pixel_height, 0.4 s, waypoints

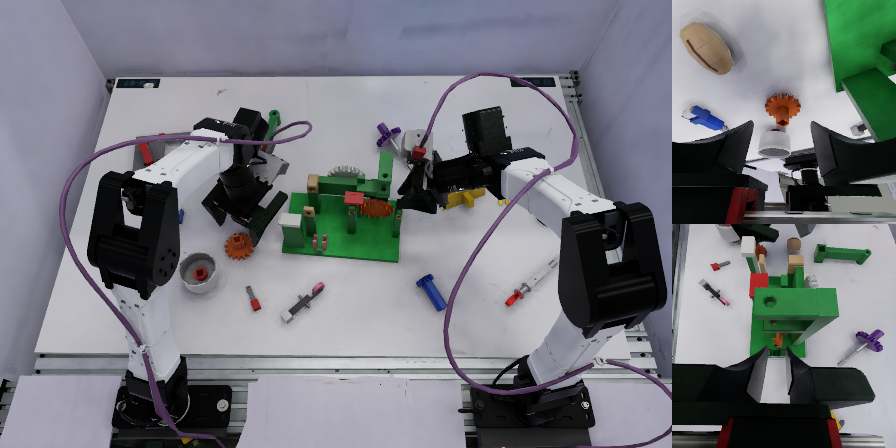R 103 818 508, -88 46 13, 14 -1 99, 25. L -211 899 489, 1 100 1, 85 0 -53, 84. Camera 955, -2 88 48, 100 2 0

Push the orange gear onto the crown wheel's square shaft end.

R401197137500500500499 L240232045498500500500
